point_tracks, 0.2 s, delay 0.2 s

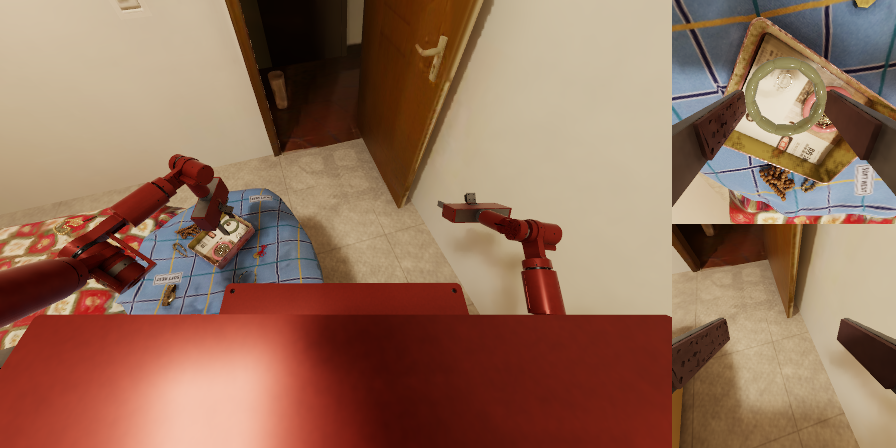R 425 -73 822, 2 -29 96, 100 -1 -2, 94. L -399 2 849, 1 52 86, -2 86 -52, 66. Base. Camera 812, -2 -52 -85
0: (472.7, 211.6, 0.707)
1: (438.1, 203.9, 0.823)
2: (470.2, 203.4, 0.820)
10: (213.4, 205.6, 0.746)
11: (225.5, 234.8, 0.827)
12: (231.6, 214.9, 0.871)
base: (0.000, 0.000, 0.000)

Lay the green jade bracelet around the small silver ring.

10: (219.5, 210.4, 0.773)
11: (231.4, 235.7, 0.860)
12: (233.5, 219.8, 0.895)
